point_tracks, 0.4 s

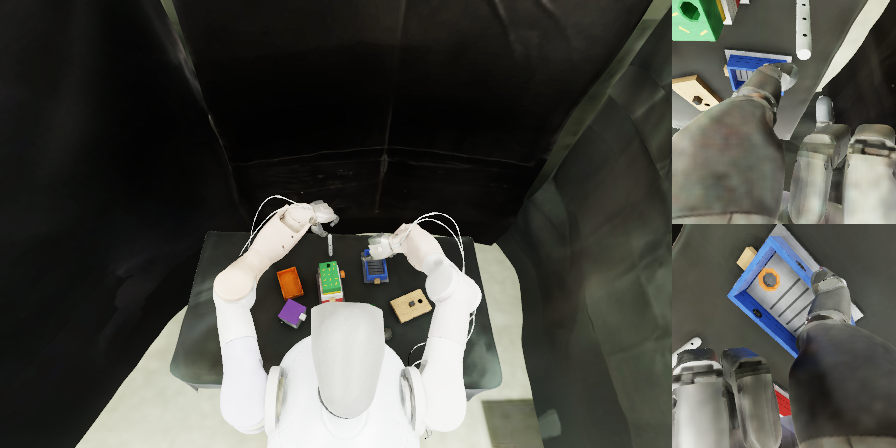R 168 114 1433, -1 6 100, 100 -3 1, 93, tips -62 -44 199, -61 -156 198, -22 -78 97, -3 -80 91, 16 -85 80. L -30 17 1363, 9 44 89, 58 -75 32, 32, tips -45 76 196, -43 116 196, -25 78 97, -3 80 93, 15 86 83. Camera 1352, -1 -56 -83
0: (381.4, 252.6, 1.313)
1: (363.4, 252.3, 1.432)
2: (391.1, 251.5, 1.433)
3: (-0.062, -0.044, 0.199)
4: (-0.061, -0.156, 0.198)
5: (-0.022, -0.078, 0.097)
6: (-0.003, -0.080, 0.091)
7: (0.016, -0.085, 0.080)
10: (324.5, 214.0, 1.256)
11: (332.1, 223.5, 1.371)
12: (324.3, 233.5, 1.355)
13: (-0.045, 0.076, 0.196)
14: (-0.043, 0.116, 0.196)
15: (-0.025, 0.078, 0.097)
16: (-0.003, 0.080, 0.093)
17: (0.015, 0.086, 0.083)

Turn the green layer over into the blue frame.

0: (381.5, 252.8, 1.313)
1: (363.4, 252.5, 1.432)
2: (391.6, 251.7, 1.434)
4: (-0.060, -0.156, 0.198)
10: (325.3, 215.0, 1.254)
11: (332.7, 223.9, 1.370)
12: (324.3, 234.2, 1.354)
13: (-0.045, 0.077, 0.196)
